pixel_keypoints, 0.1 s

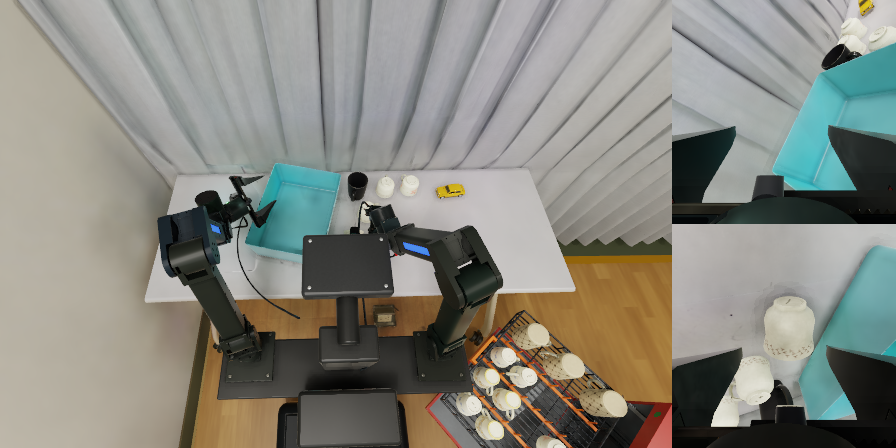R 92 51 986, -32 8 94, -94 -10 -32, 77. L -210 -103 946, 71 -53 46, 34 83 44, 84. Camera 993, 0 -47 -88

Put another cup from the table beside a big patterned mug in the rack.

R546521498543523500512520497 L399480500440474502424425498
